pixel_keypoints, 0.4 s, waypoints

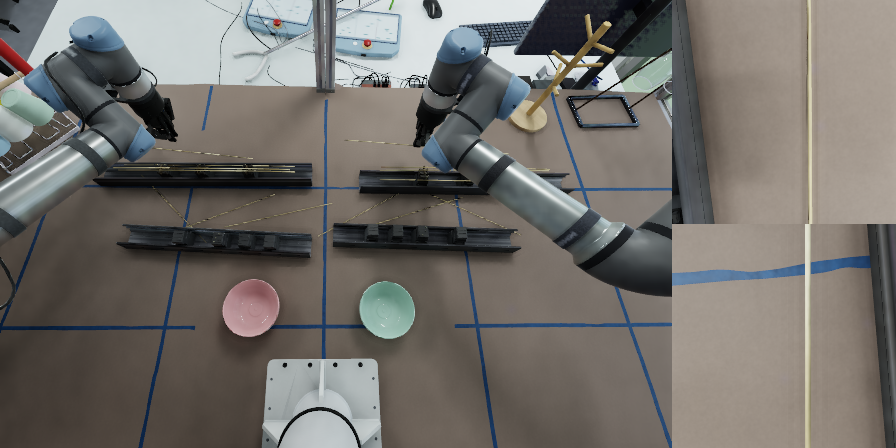R 236 -233 867, -2 37 93, -8 93 -37, 2. L -477 -257 872, -2 37 93, 9 -93 37, 16. Camera 808, 2 -37 -93

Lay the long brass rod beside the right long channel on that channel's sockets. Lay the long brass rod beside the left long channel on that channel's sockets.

R634359439615399445615405448 L328348574350379566345396564
